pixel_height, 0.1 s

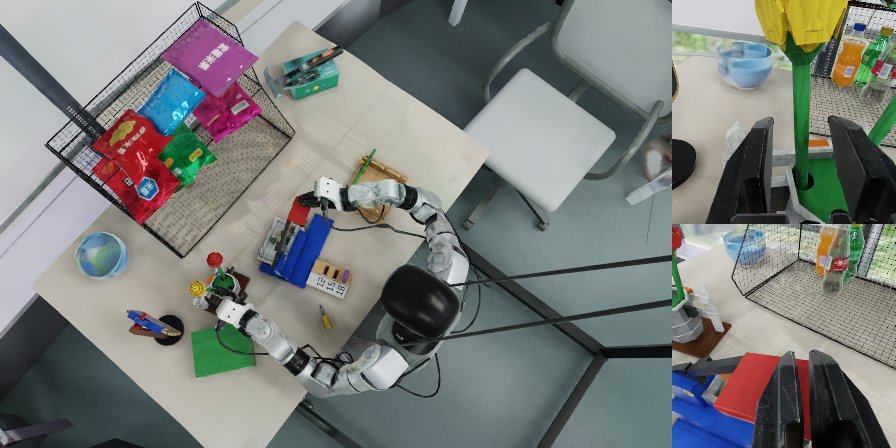R -84 1116 392, -95 32 3, 4 1 100, 7. L -310 1172 166, -82 9 56, 55 -14 83, 30. Camera 1331, 0 96 28, 100 0 0

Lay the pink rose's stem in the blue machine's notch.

R310194221511494491501 L224296171503506506501
